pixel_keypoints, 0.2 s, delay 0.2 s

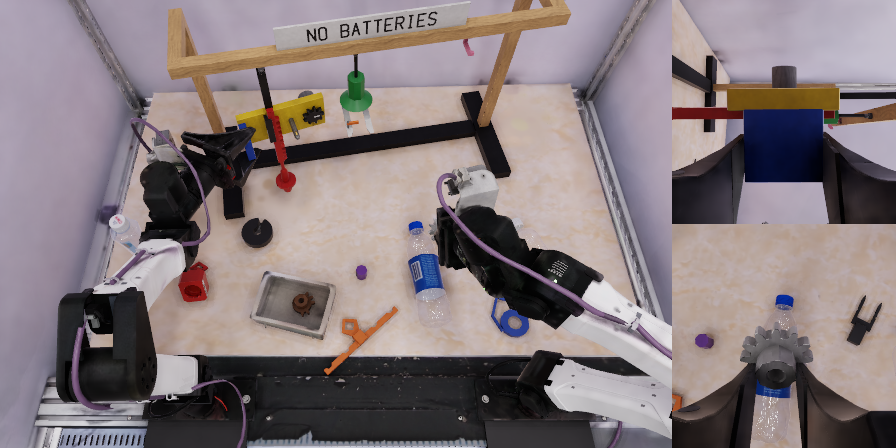R 189 15 826, -20 -47 86, 97 -22 10, 27. L -159 -149 886, 44 -79 43, -4 -49 -87, 50. Camera 960, -4 -49 -87

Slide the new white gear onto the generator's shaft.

R609544502576470481587466479 L377453500411370521414384480
